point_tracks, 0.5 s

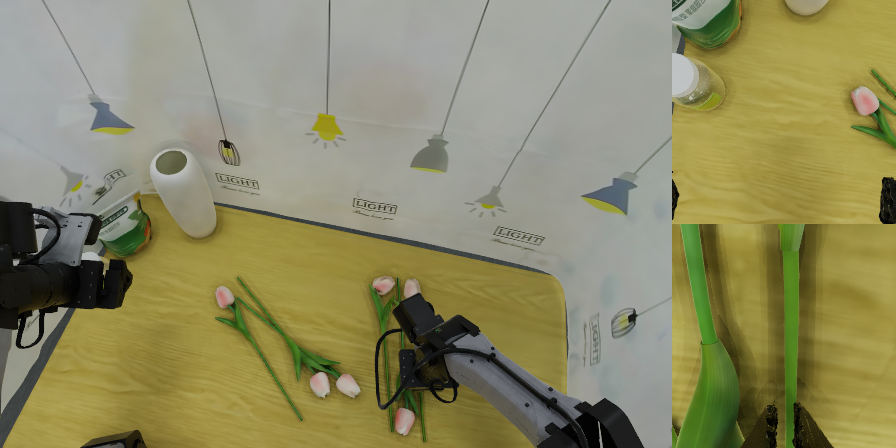R 164 304 837, -1 53 85, 100 3 0, 11. L -370 83 663, 1 4 100, 100 6 -1, 94. Camera 895, 2 -50 -87
0: (432.4, 363.8, 0.735)
1: (412.0, 379.2, 0.837)
2: (427.7, 379.6, 0.837)
10: (43.1, 285.7, 0.543)
11: (133.5, 280.0, 0.662)
12: (60.6, 275.3, 0.663)

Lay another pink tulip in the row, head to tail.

0: (448.0, 375.1, 0.687)
1: (415.7, 375.5, 0.797)
2: (434.3, 376.4, 0.800)
10: (43.1, 285.6, 0.543)
11: (133.6, 279.9, 0.662)
12: (60.7, 275.2, 0.664)
